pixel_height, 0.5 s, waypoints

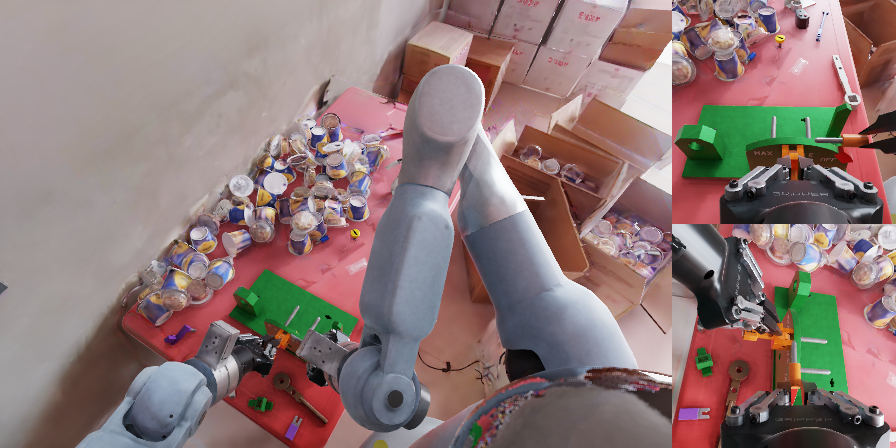R -46 733 252, -33 84 44, 49 -25 84, 12. L -119 755 277, 33 76 56, 87 0 -50, 9. Camera 906, 0 80 60, 100 0 0

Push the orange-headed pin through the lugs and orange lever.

R313357130500501500488 L277339152500500500491
